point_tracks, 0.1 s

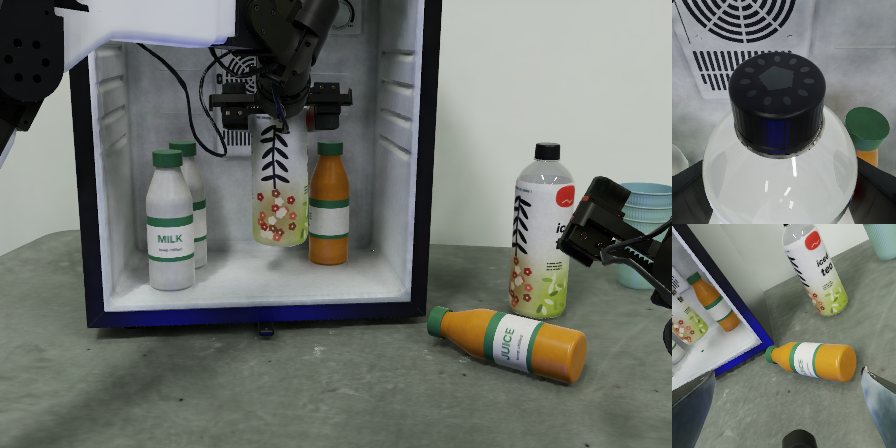R 229 31 566, -11 -2 99, 86 50 11, 88. L -73 -125 920, -11 27 96, 99 -3 12, 66. Camera 346, 0 -97 -25
0: (723.4, 277.2, 0.446)
1: (568.2, 228.9, 0.560)
2: (679.6, 295.8, 0.572)
10: (282.9, 85.2, 0.805)
11: (312.6, 127.1, 0.925)
12: (245.5, 127.8, 0.914)

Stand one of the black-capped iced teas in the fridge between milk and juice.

0: (723.5, 277.0, 0.446)
1: (568.3, 228.7, 0.560)
2: (679.8, 295.6, 0.572)
10: (278.1, 94.4, 0.826)
11: (297.8, 135.9, 0.947)
12: (237.4, 135.8, 0.931)
